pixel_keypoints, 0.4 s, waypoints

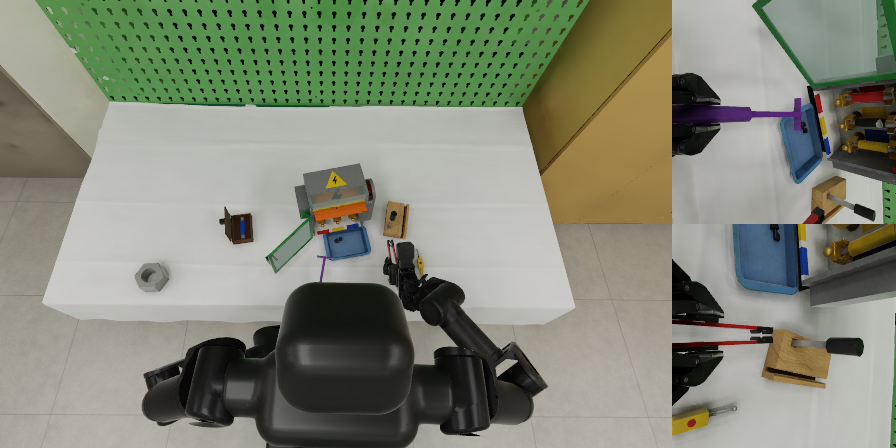R 198 125 1281, -8 -33 94, 99 -9 6, 30. L -60 245 1198, 12 -41 90, 99 13 -7, 18. Camera 1269, 1 -43 -90

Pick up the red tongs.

R534586493522562494534560493 L416678478437644478431639479
